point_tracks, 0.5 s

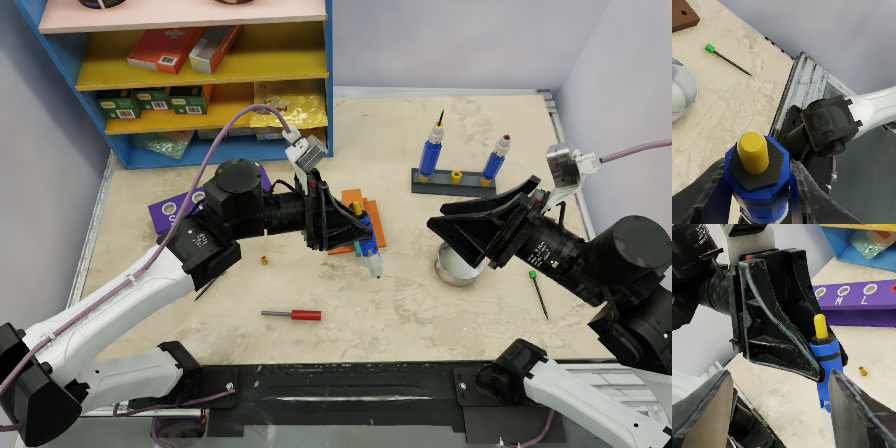R 139 -13 598, -79 -56 23, 49 -37 79, 45. L 38 0 716, 97 -14 21, 26 40 -88, 26. Camera 949, 0 -49 -87
0: (531.2, 269.9, 0.570)
1: (438.2, 223.6, 0.573)
2: (454.2, 205.3, 0.624)
10: (282.3, 235.9, 0.690)
11: (365.8, 230.3, 0.696)
12: (356.6, 218.1, 0.736)

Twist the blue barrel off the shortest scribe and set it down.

0: (485.2, 275.8, 0.645)
1: (396.8, 259.4, 0.634)
2: (408.4, 226.0, 0.677)
10: (264.4, 231.7, 0.661)
11: (347.4, 244.5, 0.686)
12: (345.4, 234.9, 0.701)
